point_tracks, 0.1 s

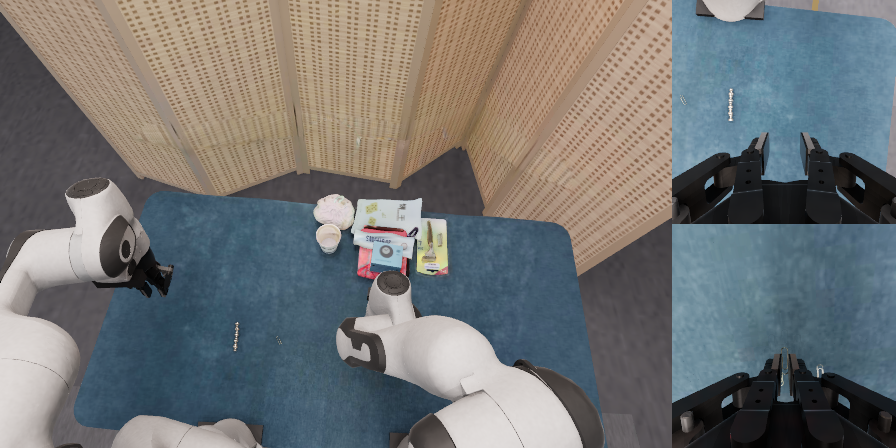R 112 323 1104, -3 61 79, 99 14 -8, 7. L -424 154 943, 2 67 74, -100 3 0, 29. Camera 1185, 0 -45 -90
0: (381.8, 323.8, 1.010)
1: (371.9, 341.4, 1.105)
2: (381.7, 343.0, 1.103)
10: (134.7, 259.2, 0.854)
11: (144.2, 290.4, 0.943)
12: (165.1, 289.8, 0.943)

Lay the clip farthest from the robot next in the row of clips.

0: (399.3, 334.9, 0.991)
1: (389.3, 353.0, 1.085)
2: (396.8, 353.8, 1.084)
10: (134.7, 259.1, 0.854)
11: (144.1, 290.4, 0.943)
12: (165.1, 289.8, 0.943)
